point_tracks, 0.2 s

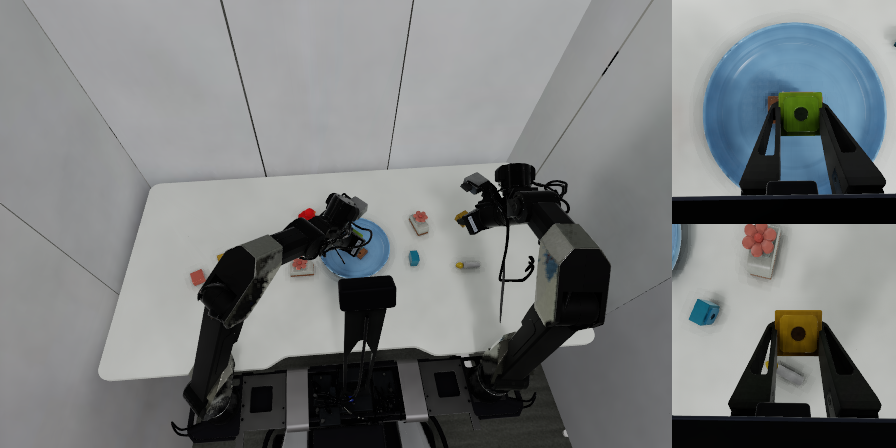R 328 -13 908, -29 7 95, 85 -44 29, 31. L 48 33 941, 43 2 90, 76 53 -37, 31. Camera 878, -1 -56 -83
0: (499.7, 214.3, 0.793)
1: (457.7, 223.1, 0.900)
2: (472.8, 214.3, 0.915)
10: (334.2, 237.4, 0.833)
11: (361.7, 242.1, 0.932)
12: (346.7, 231.4, 0.951)

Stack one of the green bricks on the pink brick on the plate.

0: (499.7, 214.2, 0.793)
1: (459.6, 221.9, 0.902)
2: (470.8, 215.4, 0.913)
10: (335.5, 238.8, 0.841)
11: (360.7, 241.7, 0.942)
12: (349.6, 233.9, 0.956)
